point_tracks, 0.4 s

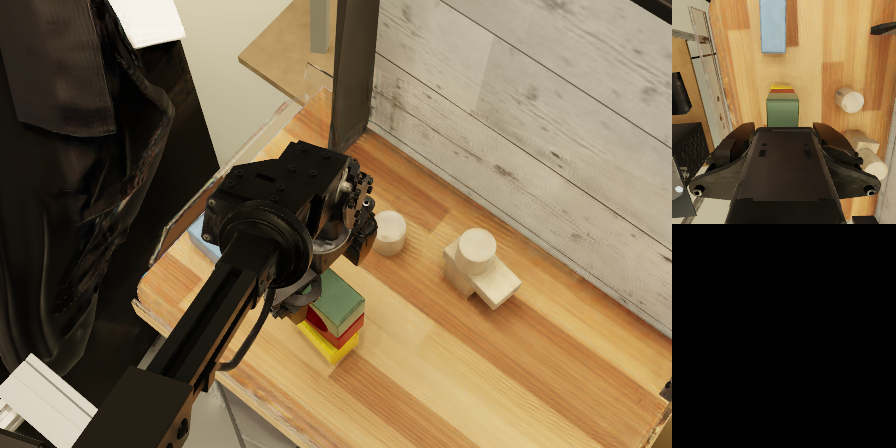R -10 39 713, 0 39 92, 68 -67 28, 51. Camera 770, 0 -40 -91
0: (319.6, 210.3, 0.603)
1: (288.0, 312.7, 0.703)
2: (356.1, 244.2, 0.723)

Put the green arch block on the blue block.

0: (319.6, 213.6, 0.616)
1: (288.0, 318.6, 0.714)
2: (355.3, 251.3, 0.736)
